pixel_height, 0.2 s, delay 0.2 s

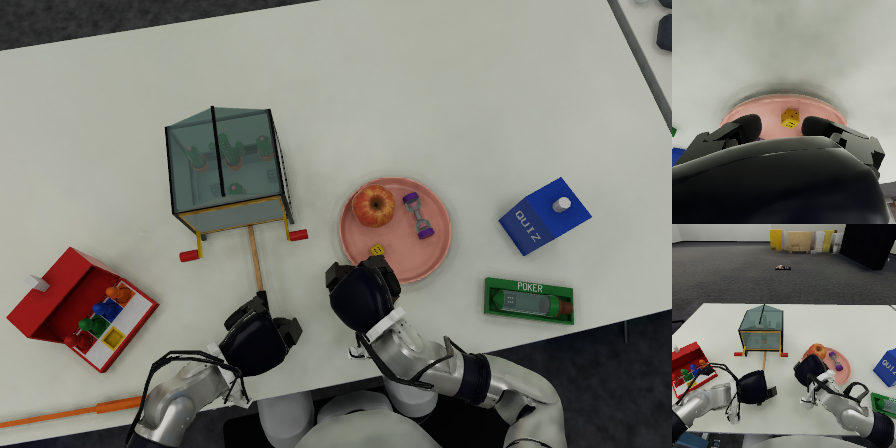R 46 687 123, 23 86 44, -88 -1 48, 36, tips -20 61 131, -21 103 125, -47 35 52. L -119 726 58, -7 89 44, 98 -1 17, 15, tips 20 75 129, 16 92 128, 49 36 55. Camera 755, 0 95 30, 100 0 0

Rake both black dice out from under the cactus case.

R367280068500500500506t500500500i500500500 L262302025496500500485i500500500m500500500
